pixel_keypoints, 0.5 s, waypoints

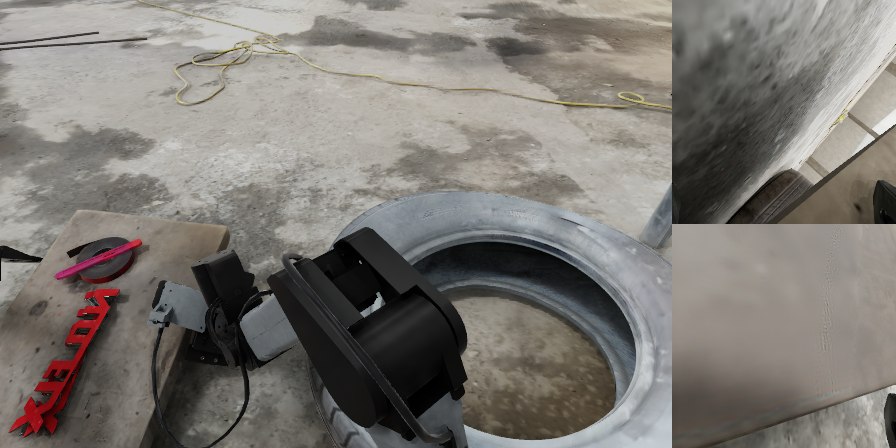R -200 138 775, -46 3 89, 24 -96 16, 96. L -507 112 821, 65 6 75, -5 -99 12, 96. Camera 630, 0 -81 -59

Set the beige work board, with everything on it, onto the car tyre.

R383636465354665474373560465 L134596502213536494219633495
